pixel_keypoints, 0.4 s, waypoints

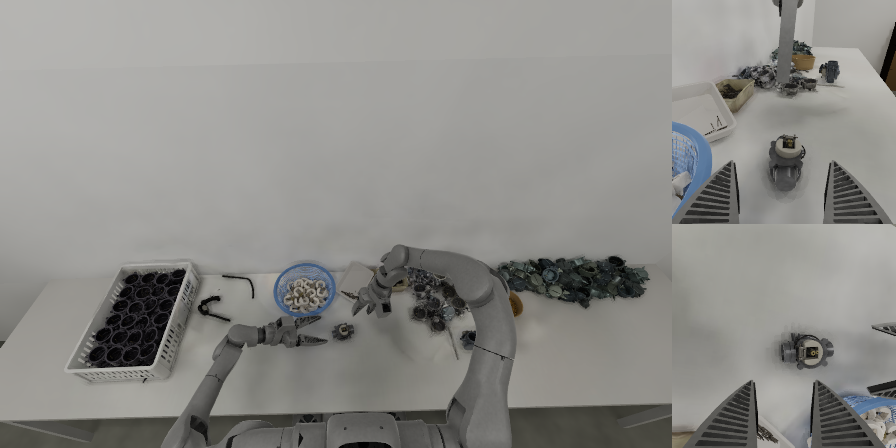R 102 357 1226, -27 65 72, -93 2 -36, 58. L -60 431 1233, 87 8 48, 29 70 -65, 93. Camera 1299, -2 -68 -73

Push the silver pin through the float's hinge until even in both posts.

R537609498536627500516632497 L456661491488679487480636494
